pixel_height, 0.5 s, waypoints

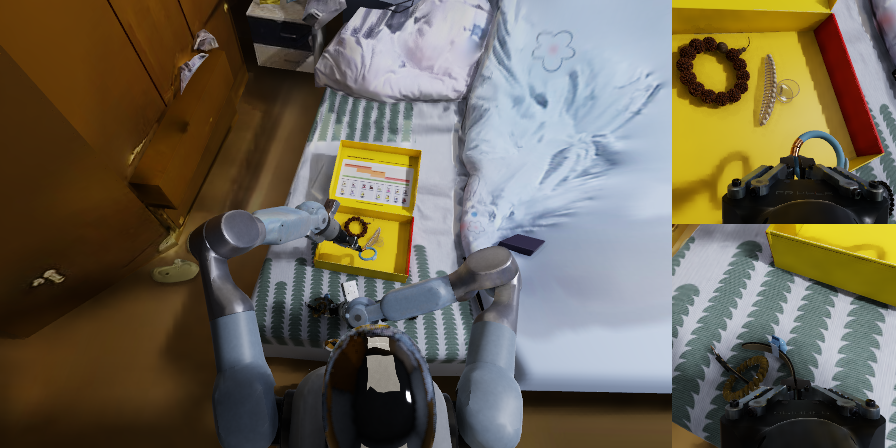R -32 1237 376, -27 90 34, 94 18 29, 3. L 58 1166 558, 53 85 3, 77 -46 -44, 8. Camera 1267, -2 87 50, 100 2 0

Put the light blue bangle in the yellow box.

R335306031500500500497 L360257038507508502492
